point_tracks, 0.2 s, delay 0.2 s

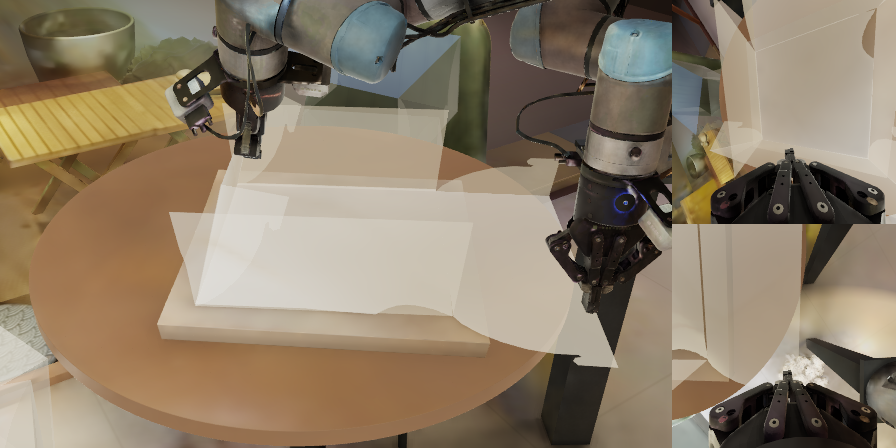R 304 91 873, -2 90 44, 100 3 -3, 0. L -111 -97 959, -11 52 85, -8 85 -52, 0. Camera 604, 1 -85 -52
0: (610.1, 208.6, 0.821)
1: (583.4, 300.0, 0.874)
2: (600.7, 300.6, 0.873)
10: (252.3, 88.1, 0.857)
11: (250.0, 156.2, 0.954)
12: (252.1, 143.8, 0.964)

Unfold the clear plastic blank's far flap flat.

0: (602.3, 188.4, 0.846)
1: (576.0, 277.1, 0.901)
2: (592.6, 277.7, 0.901)
10: (236.3, 85.1, 0.857)
11: (235.5, 153.3, 0.954)
12: (237.8, 141.0, 0.965)
